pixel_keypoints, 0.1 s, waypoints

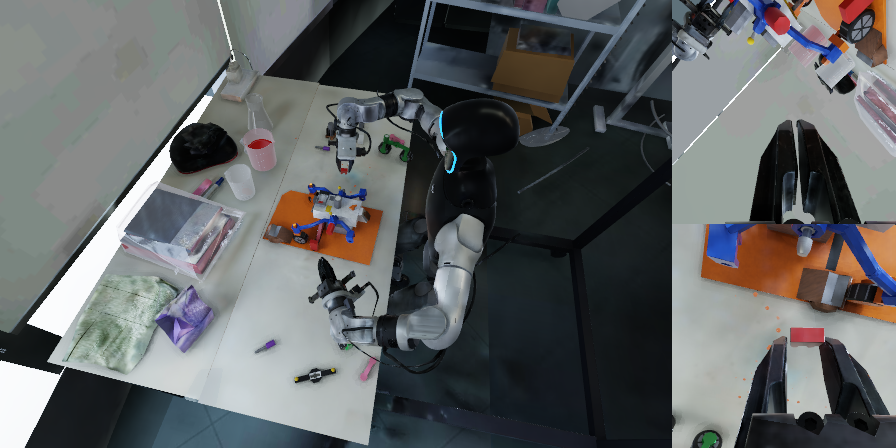R 25 -163 1024, -5 79 61, -100 -5 -2, 19. L -32 92 834, -32 -75 58, -65 62 45, 0. Camera 902, 0 -53 -85

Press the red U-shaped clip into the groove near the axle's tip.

R508366481508432432502431439 L503622501484560501489553501
